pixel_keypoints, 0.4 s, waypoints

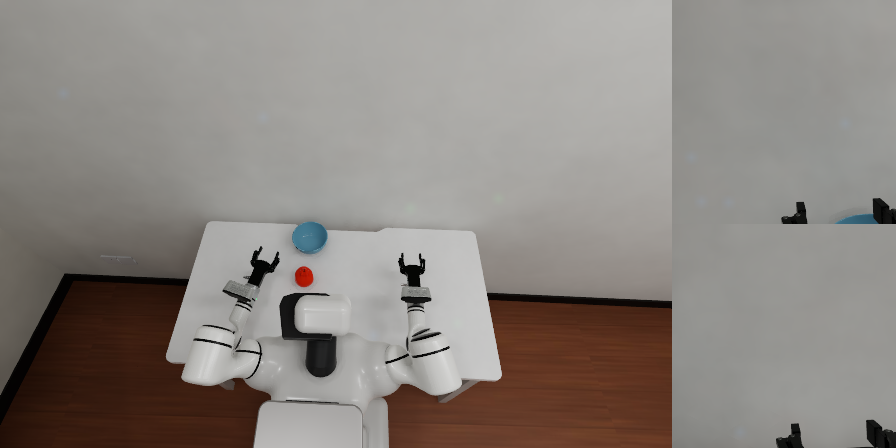R 286 125 1371, 3 -83 56, 100 3 -2, 62. L -249 106 1336, 31 -82 47, 95 29 -12, 62. Camera 1344, -2 -56 -83

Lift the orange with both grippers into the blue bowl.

R567595488552556499568555503 L424580502446544511429537515
